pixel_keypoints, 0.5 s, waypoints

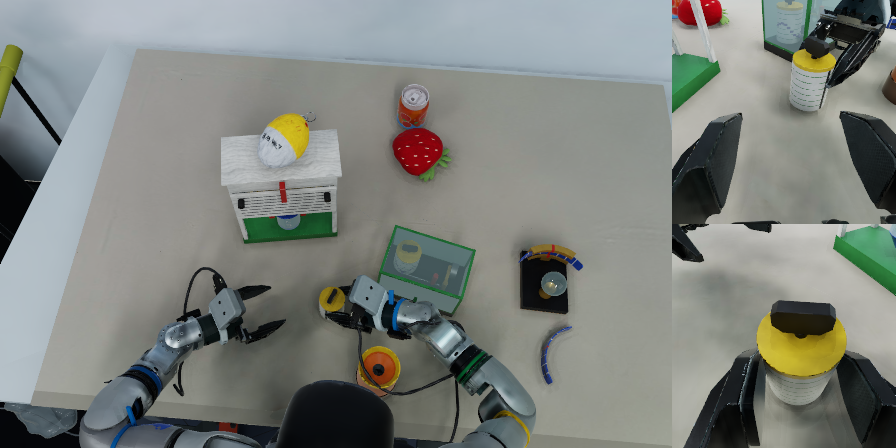R 0 143 1058, -85 -9 52, 34 -84 42, 46. L -112 143 1025, 87 -27 42, 44 80 -40, 63. Camera 1058, 1 -44 -90

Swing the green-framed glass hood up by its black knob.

R559637505492651501508589508 L371658500445651501427594499
